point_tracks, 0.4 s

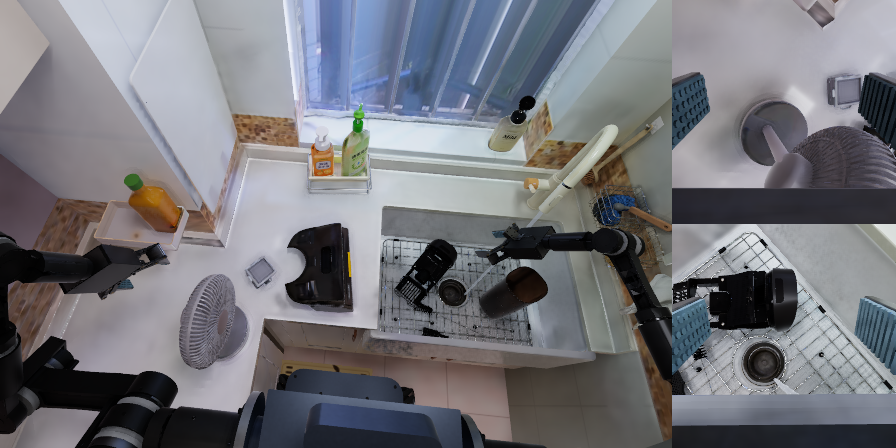R 470 63 1115, -40 7 91, 70 -62 36, 84. L -424 109 803, 3 16 99, 82 -57 7, 84. Camera 1082, 1 -45 -89
0: (518.8, 243.2, 1.005)
1: (476.2, 254.8, 1.096)
2: (494.3, 233.6, 1.133)
10: (115.0, 270.4, 0.685)
11: (168.6, 258.9, 0.807)
12: (129.1, 285.4, 0.800)

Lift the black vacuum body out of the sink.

0: (485.6, 249.6, 1.137)
1: (449.7, 259.0, 1.227)
2: (466.3, 239.1, 1.264)
10: (115.0, 270.4, 0.685)
11: (168.7, 258.9, 0.807)
12: (129.1, 285.4, 0.800)
